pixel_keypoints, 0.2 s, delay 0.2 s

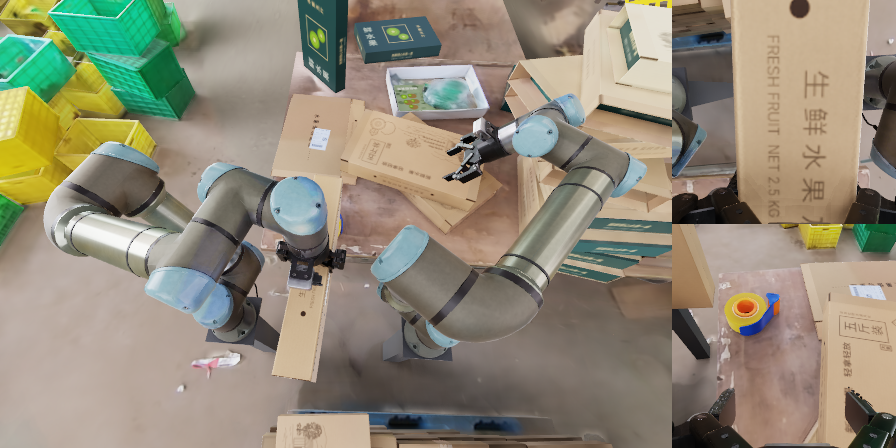R 328 -171 886, -57 22 79, 23 -88 42, 88. L -50 95 691, 0 41 91, -99 -13 6, 73. Camera 1363, 0 -47 -88

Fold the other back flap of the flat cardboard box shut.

R649389500609436500612393500 L474554489467577488490579494
